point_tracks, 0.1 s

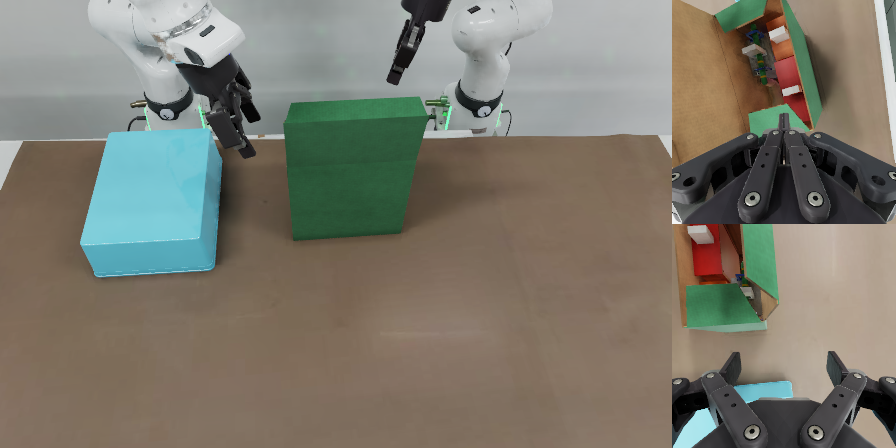R -132 -137 795, 34 62 71, 1 75 -66, 87. L 104 -261 886, -31 74 60, 16 -58 80, 0. Camera 889, 2 -59 -81
0: (214.4, 76.1, 0.710)
1: (256.2, 118.0, 0.831)
2: (249.6, 160.8, 0.760)
10: (422.1, 9.7, 0.814)
11: (394.9, 75.1, 0.894)
12: (394.1, 79.0, 0.878)

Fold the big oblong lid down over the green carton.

0: (222.5, 101.1, 0.678)
1: (264.2, 133.9, 0.801)
2: (261.3, 184.2, 0.738)
10: (412.1, 11.9, 0.817)
11: (387.2, 75.4, 0.902)
12: (384.1, 79.1, 0.887)
